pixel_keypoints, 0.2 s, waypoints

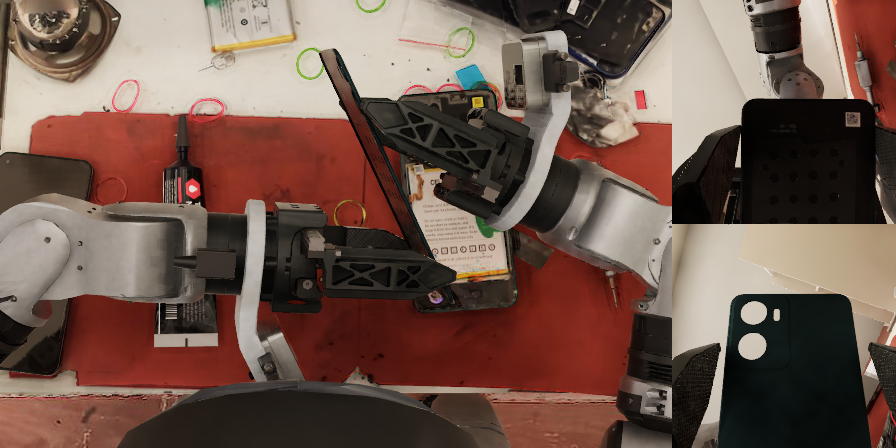R 19 -68 565, -90 -40 -19, -14 -14 98, 82. L 52 28 585, 99 5 15, -15 -14 98, 74. Camera 695, 0 -19 -98

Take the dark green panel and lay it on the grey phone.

R703450500547334495517327503 L389553500574555468593580537
